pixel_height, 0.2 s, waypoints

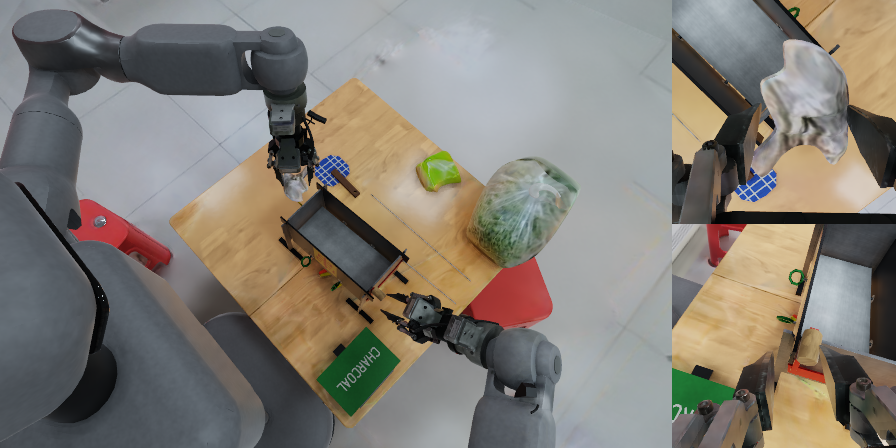R 109 860 170, -60 68 42, 39 -21 90, 33. L -89 811 433, 2 97 -26, -100 1 -3, 57. Camera 1111, 0 93 38, 100 0 0

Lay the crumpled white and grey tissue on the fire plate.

R384305272495486486511 L312195294500518501494
